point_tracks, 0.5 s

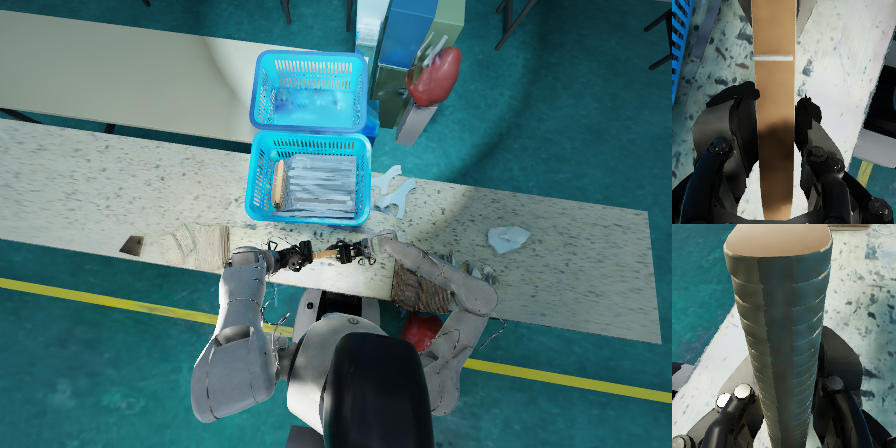R -35 123 856, -96 19 19, -16 -97 18, 22. L -104 126 812, 67 2 74, 16 97 -17, 22. Camera 1013, 0 -18 -98
0: (356.4, 249.3, 0.833)
1: (328.0, 259.6, 0.852)
2: (326.5, 249.3, 0.859)
10: (282.0, 260.4, 0.722)
11: (309.6, 262.4, 0.808)
12: (308.1, 251.5, 0.815)

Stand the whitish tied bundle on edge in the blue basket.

0: (357.2, 249.0, 0.832)
1: (329.4, 263.4, 0.848)
2: (326.5, 245.0, 0.861)
10: (282.1, 260.1, 0.722)
11: (309.4, 259.3, 0.809)
12: (308.7, 254.1, 0.813)
